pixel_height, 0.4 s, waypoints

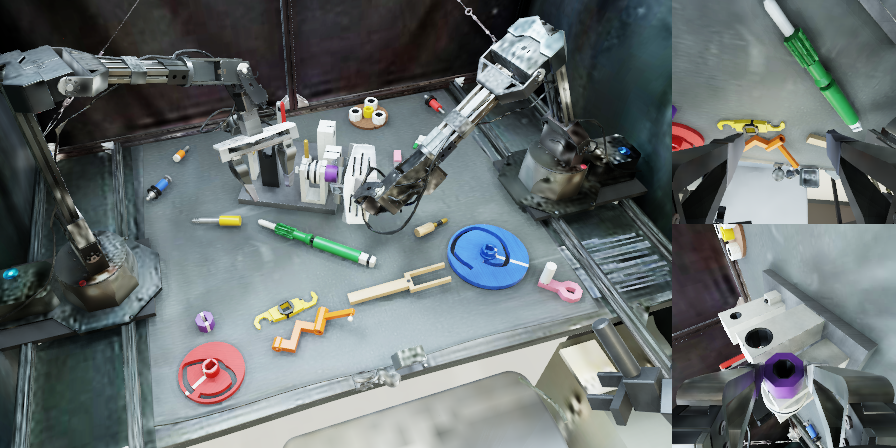R -3 773 834, -38 48 79, -10 83 -55, 34. L -122 725 742, 22 89 -41, 87 1 49, 60. Camera 864, 0 74 67, 100 0 0

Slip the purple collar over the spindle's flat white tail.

R336174091500500500493 L254214136498554502501
